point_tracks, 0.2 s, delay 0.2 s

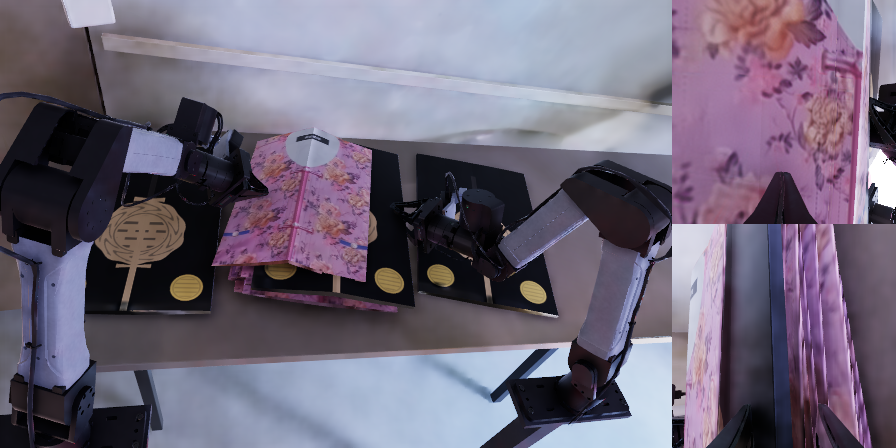R 130 -24 1000, -75 -34 57, 20 71 68, 31. L -143 -66 916, 65 21 73, 72 -48 -50, 0. Camera 755, 17 -66 -73
0: (449.1, 232.8, 0.931)
1: (397.0, 203.6, 0.982)
2: (399.7, 221.5, 1.017)
10: (208.6, 171.3, 0.828)
11: (264.9, 187.0, 0.911)
12: (258.1, 192.3, 0.921)

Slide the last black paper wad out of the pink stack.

0: (450.5, 230.4, 0.930)
1: (397.7, 200.0, 0.974)
2: (399.6, 217.8, 1.011)
10: (208.6, 171.4, 0.829)
11: (264.8, 187.0, 0.912)
12: (258.1, 192.3, 0.922)
